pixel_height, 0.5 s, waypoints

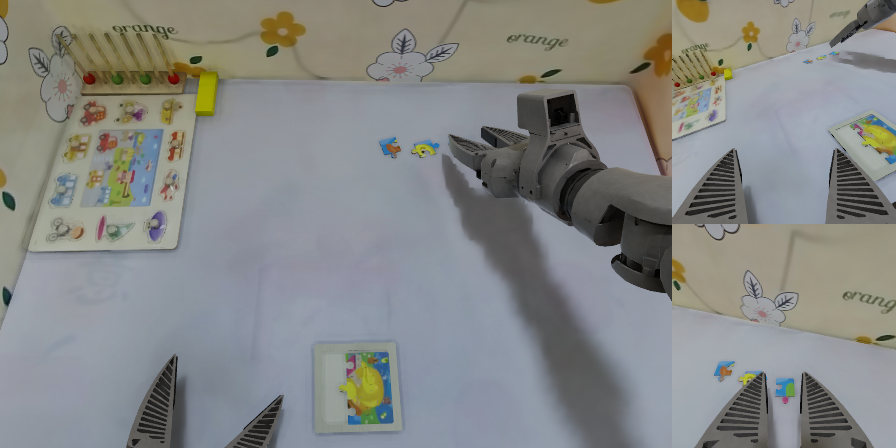R 205 541 395, -21 64 74, 96 0 27, 46. L -131 525 37, 16 60 78, 93 17 -32, 119. Base. Camera 591, 0 91 42, 100 0 0

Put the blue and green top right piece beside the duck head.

R496160081499500500514 L225386066500500501501 B500500501
